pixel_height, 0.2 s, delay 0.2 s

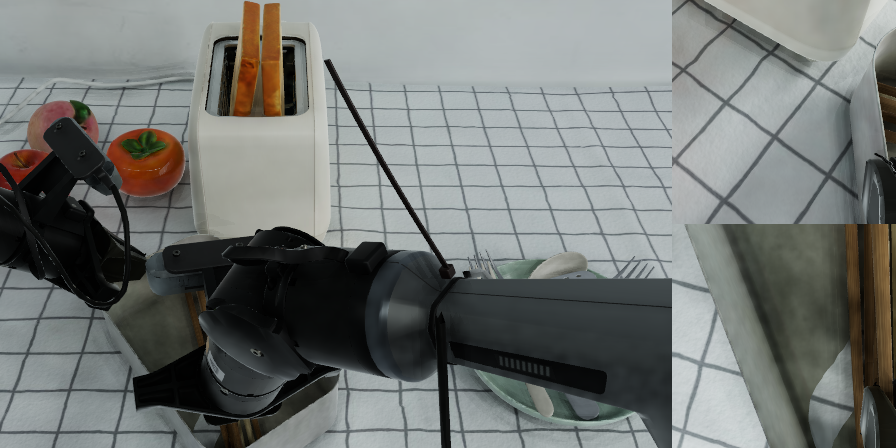R -74 485 313, -22 93 31, 94 12 31, 4. L -173 464 438, 53 74 41, 62 -1 -78, 2. Camera 520, 2 68 73, 100 -2 0

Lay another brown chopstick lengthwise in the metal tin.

R232405029500499498515 L132264056500500500498
